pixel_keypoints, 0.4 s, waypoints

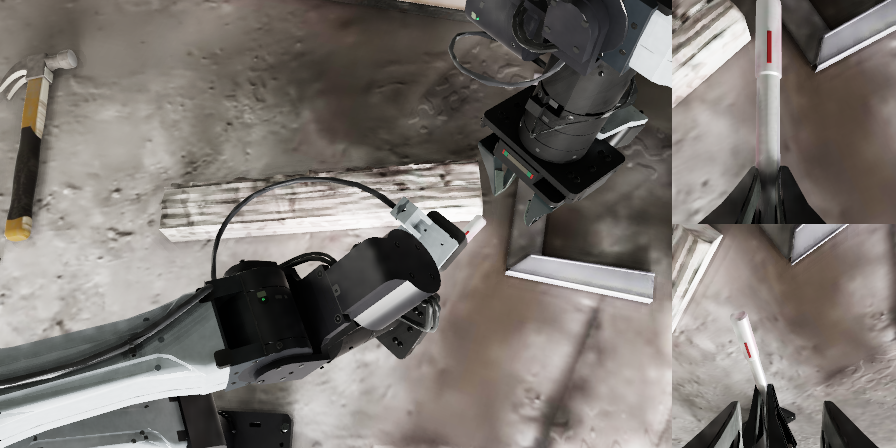R 172 -25 548, -5 54 84, 59 69 -41, 39. L 89 63 624, 56 -11 82, 70 59 -40, 10. Camera 715, -18 -39 -90

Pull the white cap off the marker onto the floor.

R702326539648434529692483532 L537630488603596489589578483
